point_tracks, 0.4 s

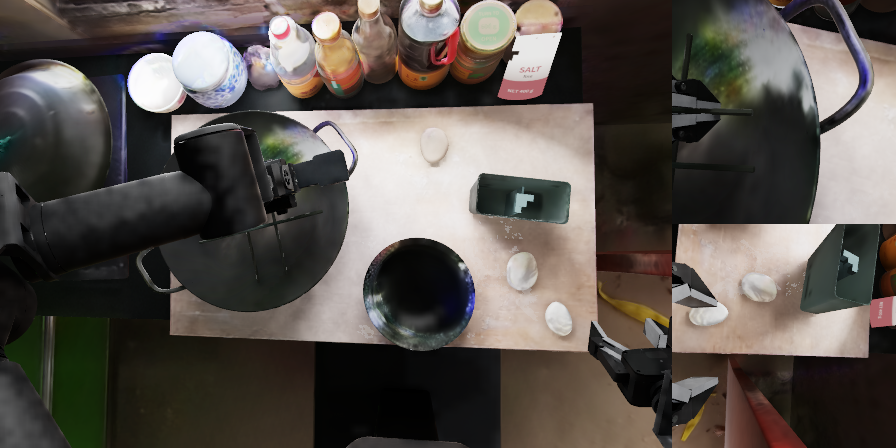R 422 155 669, 9 -42 90, 99 -8 -14, 68. L -89 -65 812, 12 -7 99, 25 97 4, 5. Camera 871, -14 -5 -99
0: (667.7, 390.1, 0.560)
1: (589.6, 330.7, 0.675)
2: (653.7, 327.5, 0.663)
10: (268.7, 187.1, 0.693)
11: (288.1, 194.3, 0.812)
12: (284.6, 180.7, 0.811)

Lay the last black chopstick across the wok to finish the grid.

0: (667.6, 390.1, 0.560)
1: (589.4, 330.7, 0.675)
2: (653.5, 327.5, 0.663)
10: (269.7, 187.9, 0.699)
11: (288.5, 193.1, 0.818)
12: (285.7, 182.3, 0.817)
